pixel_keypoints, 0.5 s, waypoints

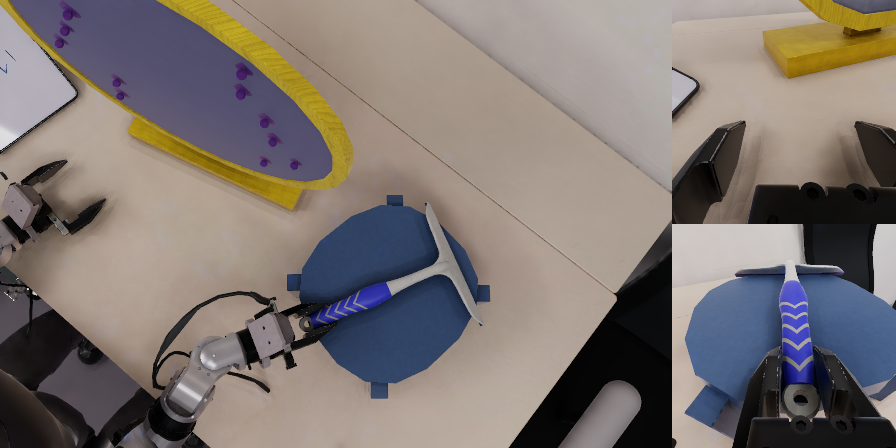R -14 132 1062, 90 -32 30, 38 91 -19, 23. L -416 -65 1196, 69 -61 39, 69 72 -9, 86. Camera 1189, 1 -20 -98

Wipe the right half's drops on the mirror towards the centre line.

R420748417495667405503685404
